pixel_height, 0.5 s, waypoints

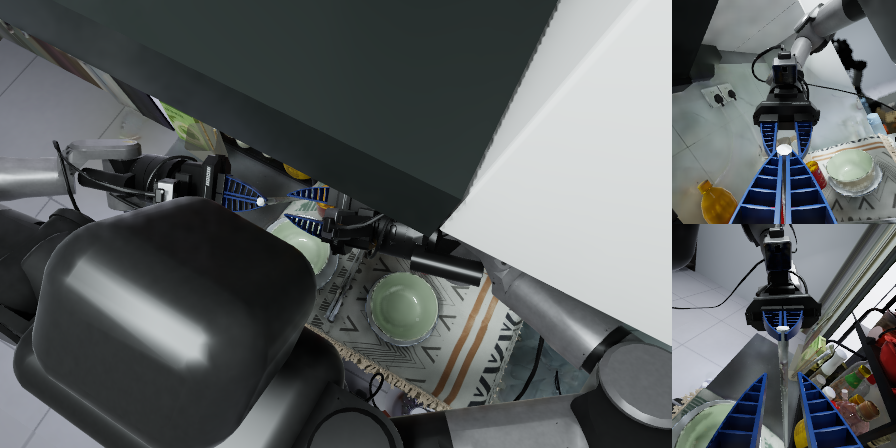R -71 644 232, -92 26 29, 16 -44 89, 30. L -126 624 234, 95 -17 -27, -17 44 -88, 3. Camera 963, 0 96 30, 100 0 0

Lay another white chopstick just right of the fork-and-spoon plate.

R286204313500500500499 L261201338500500500497
